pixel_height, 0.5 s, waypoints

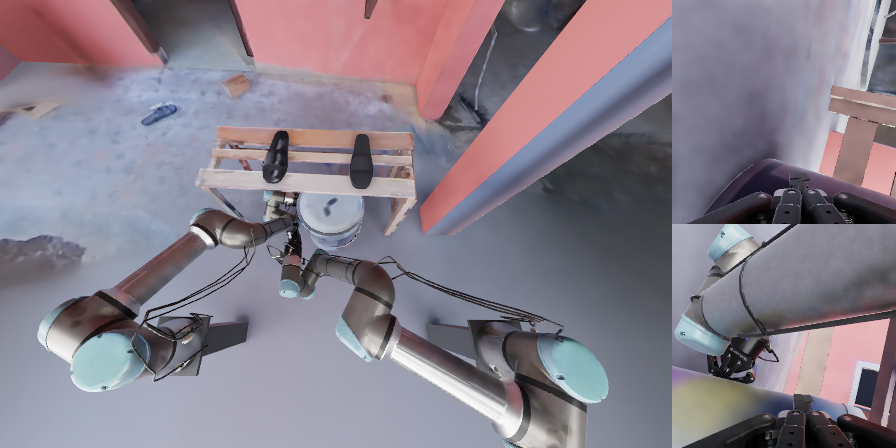R -192 912 369, -2 23 97, -21 -95 22, 0. L -101 1126 584, 91 41 -1, 40 -88 25, 0. Camera 1178, 0 92 38, 100 1 0

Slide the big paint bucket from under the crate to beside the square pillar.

R296223281503502504499 L320206051
